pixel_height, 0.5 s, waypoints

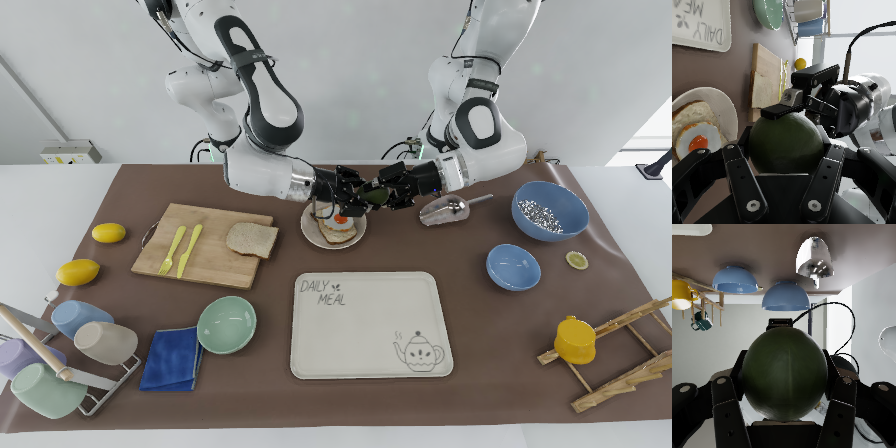R 101 584 508, 92 38 10, -11 0 99, 62. L 89 579 503, -93 34 -11, -34 -94 -4, 65. Camera 795, 1 81 59, 100 -1 0

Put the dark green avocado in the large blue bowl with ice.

R372195218500500500525 L374195219500500500460
